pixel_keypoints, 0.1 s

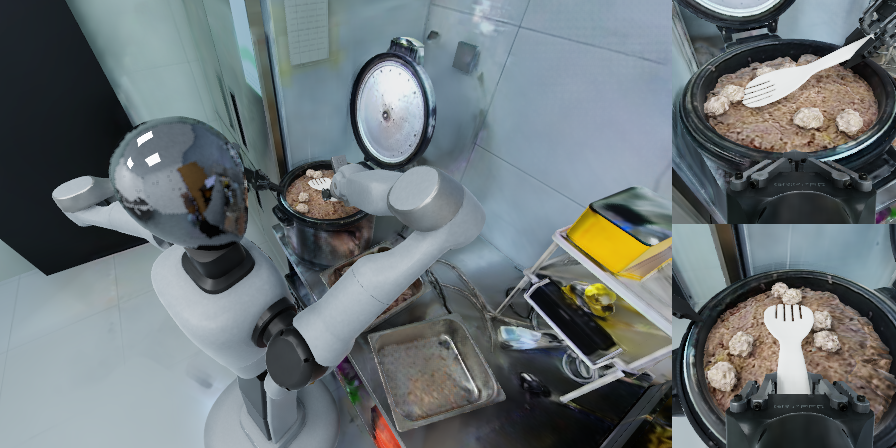R -21 -100 1057, -20 3 98, 95 -22 20, 34. L -205 -127 1127, 79 33 52, 14 72 -68, 0. Camera 1019, 0 -69 -73

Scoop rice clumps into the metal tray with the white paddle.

R501451504491459507496457500 L417432503446455504446450504
